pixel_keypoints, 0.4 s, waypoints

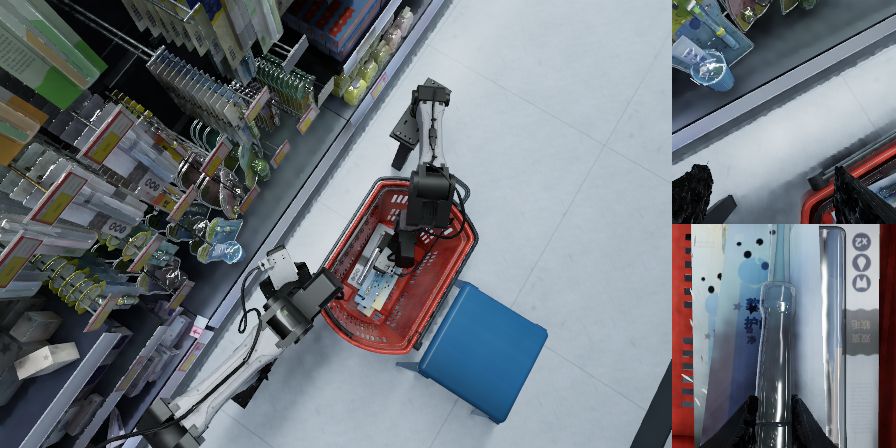R 172 115 1346, -19 49 85, -86 -50 9, 18. L -119 112 924, -27 -34 90, 90 -43 10, 62. Camera 1488, 0 -19 -98

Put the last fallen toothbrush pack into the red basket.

R565524524562555522546541523 L458613501466560501430587500
